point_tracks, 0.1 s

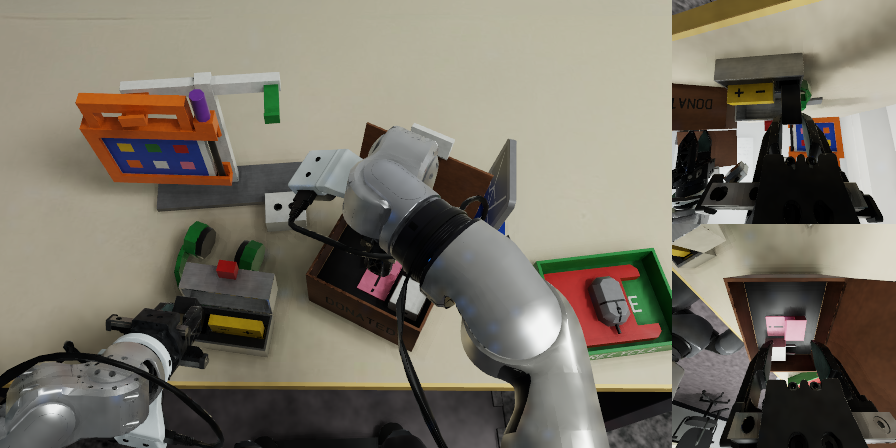R 59 29 638, 0 46 89, 46 -79 41, 49. L -166 95 627, 10 -27 96, -99 -12 7, 24. Camera 677, 0 -46 -89
0: (399.2, 196.4, 0.532)
1: (375.1, 275.9, 0.624)
2: (401.5, 226.0, 0.652)
10: (136.4, 367.2, 0.512)
11: (164.6, 308.5, 0.628)
12: (203.4, 313.8, 0.625)

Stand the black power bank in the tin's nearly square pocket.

0: (399.2, 196.2, 0.532)
1: (375.3, 275.7, 0.625)
2: (401.5, 226.3, 0.652)
10: (137.1, 367.6, 0.512)
11: (176.4, 311.1, 0.628)
12: (194.1, 313.6, 0.627)
